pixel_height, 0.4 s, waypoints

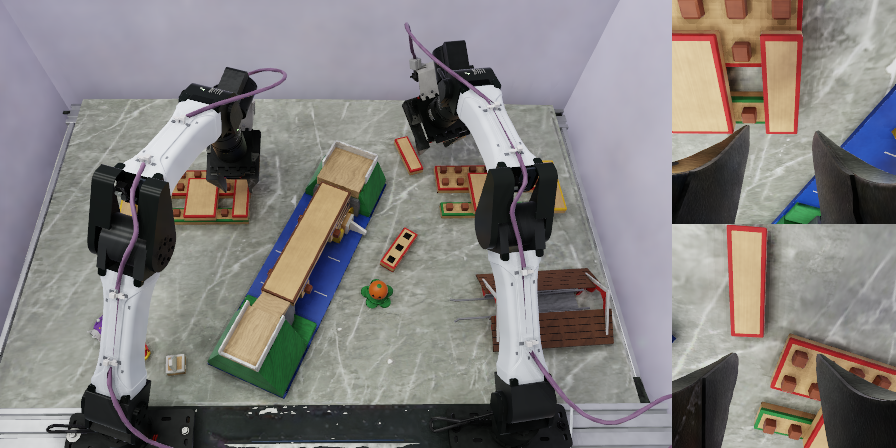R 226 893 749, -11 90 42, 93 -5 36, 57. L -165 892 637, 2 97 26, 100 -2 1, 46. Camera 974, 3 85 52, 100 -3 0

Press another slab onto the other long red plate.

R418140073507507508501 L238184082501500500501
